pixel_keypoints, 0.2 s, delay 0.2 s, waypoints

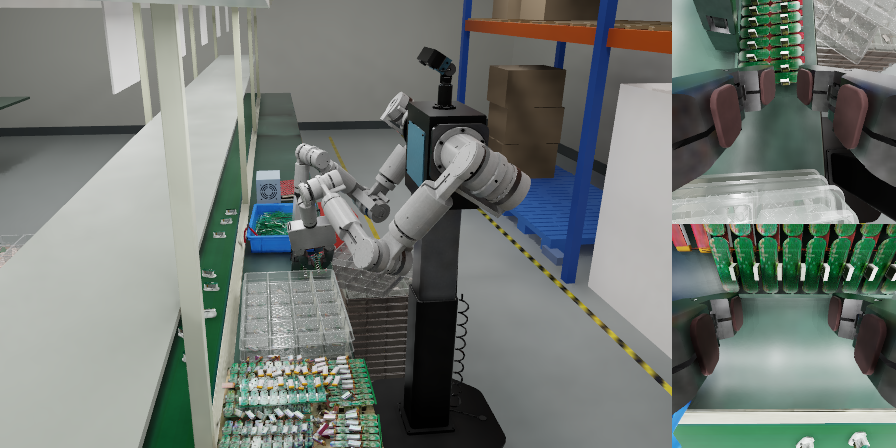R -160 156 2309, -9 94 33, 7 34 -94, 101. L -66 150 2168, 6 55 83, 99 -14 2, 35. Camera 955, 0 -94 -34

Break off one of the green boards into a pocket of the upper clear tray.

R462517500459550500459569500 L479543509487566509476569509
